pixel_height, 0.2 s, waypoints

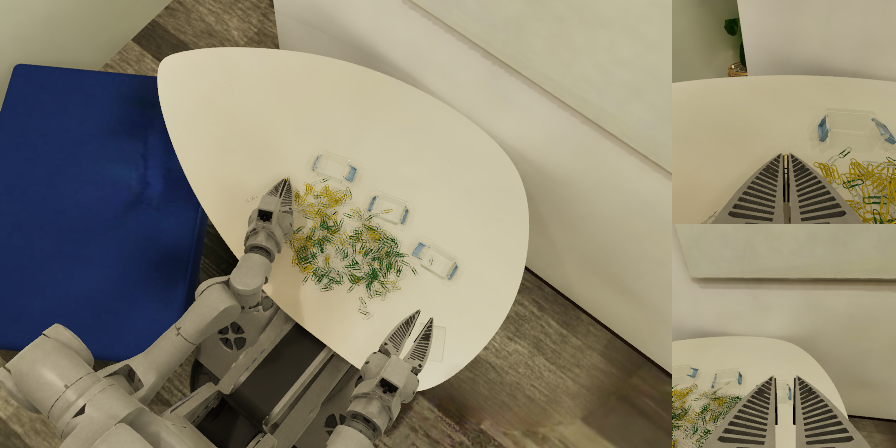R 165 1132 147, 49 41 77, 84 -1 -54, 20. L -122 1350 507, 17 49 85, 98 0 -20, 3. Camera 1383, 0 96 29, 100 0 0

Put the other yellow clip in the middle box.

R422321251500500500499 L285184035501500499499
